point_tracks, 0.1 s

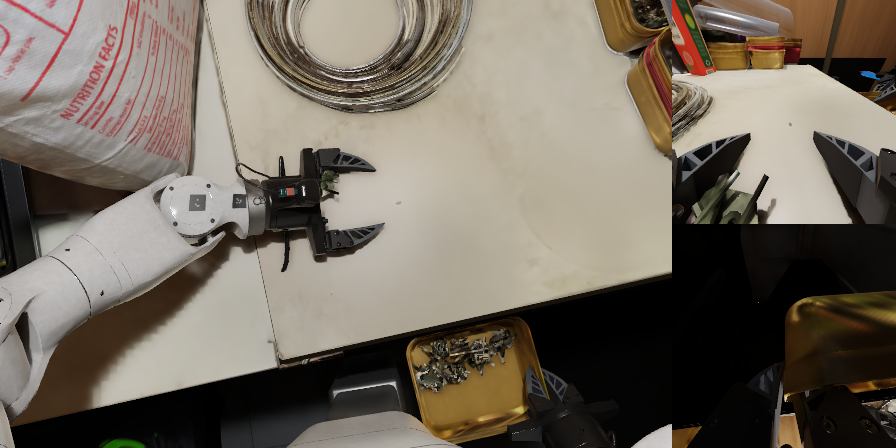R 287 212 847, -18 -52 84, -97 21 -8, 3. L 52 -38 850, 94 -9 32, 14 98 -14, 88. Camera 852, -7 -13 -99
0: (577.5, 439.1, 0.747)
1: (541.7, 368.8, 0.848)
2: (526.7, 372.5, 0.846)
10: (291.7, 204.2, 0.811)
11: (377.3, 234.2, 0.843)
12: (366.2, 161.8, 0.857)

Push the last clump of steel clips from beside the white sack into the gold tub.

0: (577.4, 439.3, 0.747)
1: (540.7, 369.2, 0.848)
2: (527.6, 372.4, 0.847)
10: (299.8, 205.3, 0.811)
11: (383.2, 241.3, 0.841)
12: (377.1, 167.2, 0.855)
